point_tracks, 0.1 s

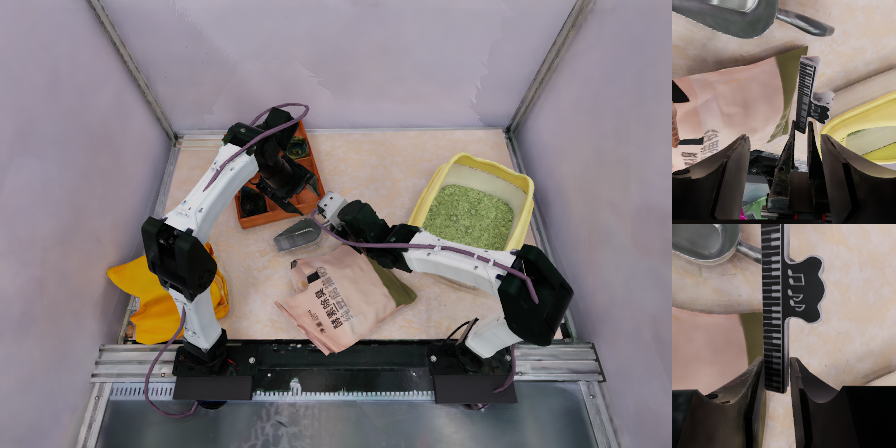R 46 18 945, -33 -25 91, 63 -78 2, 19. L -75 -57 902, 26 32 91, 63 -77 9, 53. Camera 970, -3 -50 -87
0: (374.4, 245.2, 0.835)
1: (349.3, 237.1, 0.944)
2: (359.0, 225.0, 0.945)
10: (286.3, 179.3, 0.792)
11: (314.6, 189.0, 0.905)
12: (295.5, 211.9, 0.899)

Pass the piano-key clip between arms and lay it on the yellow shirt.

0: (376.4, 242.2, 0.824)
1: (353.5, 228.0, 0.932)
2: (358.9, 222.1, 0.931)
10: (303.1, 173.6, 0.801)
11: (328.7, 179.6, 0.915)
12: (308.4, 201.2, 0.915)
